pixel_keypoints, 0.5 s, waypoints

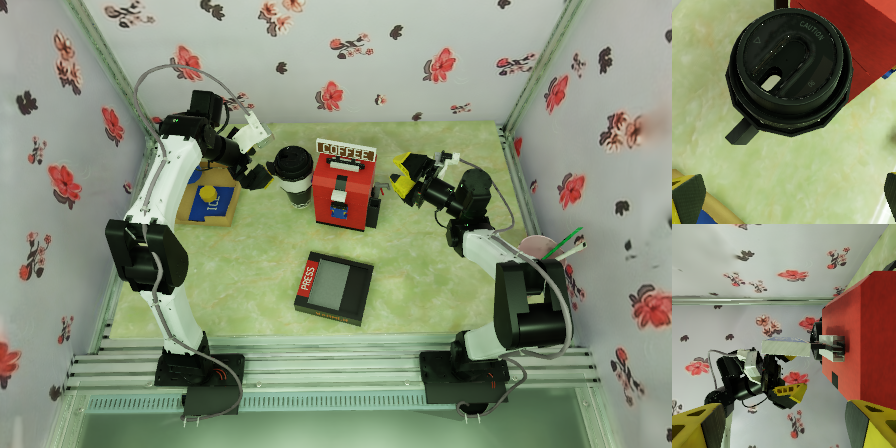R 136 -123 896, -80 -52 29, 1 48 88, 60. L -182 -141 947, 53 13 84, 52 73 -44, 93. Camera 985, -1 -49 -87

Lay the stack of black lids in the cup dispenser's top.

done
